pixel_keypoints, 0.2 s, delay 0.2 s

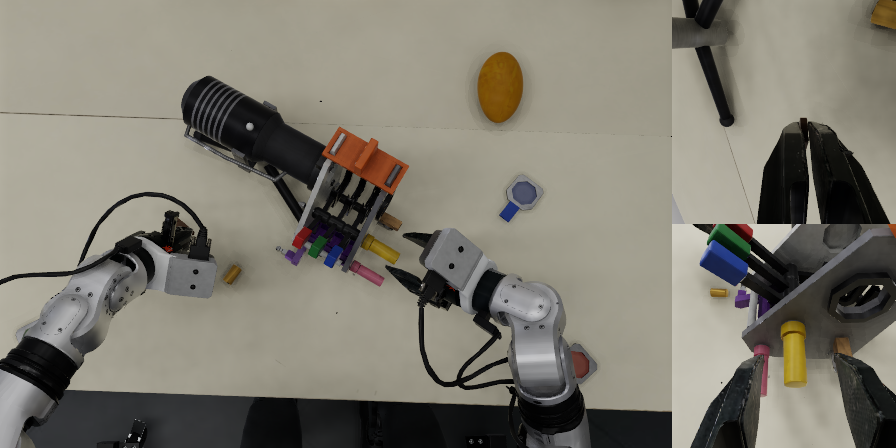R 80 36 719, -75 -32 58, 51 -84 20, 38. L -196 15 786, 29 -29 91, -25 90 37, 3. Camera 840, 0 -25 -97

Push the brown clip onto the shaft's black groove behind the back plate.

R655603500555574501577518500 L291571489360505467358487465
